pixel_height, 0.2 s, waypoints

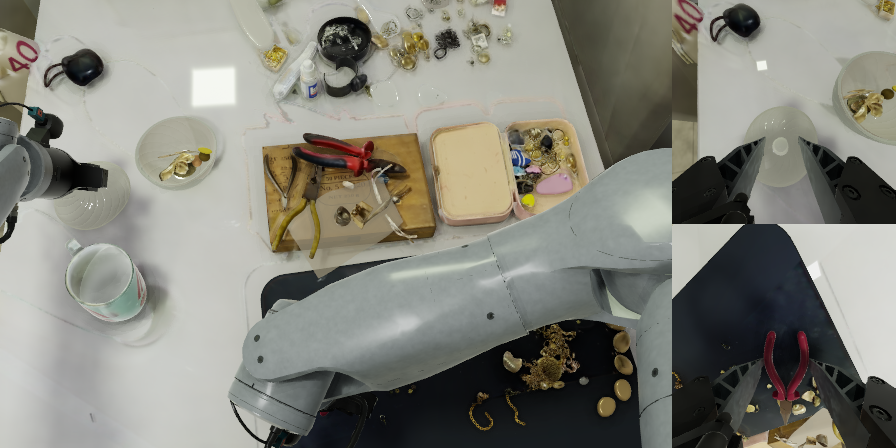R -16 795 163, 8 99 15, -90 1 43, 49. L -365 814 452, 5 91 42, 99 -1 -11, 39. Camera 830, 0 90 43, 100 0 0

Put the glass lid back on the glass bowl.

R323380043500500500458 L081182018500500501501
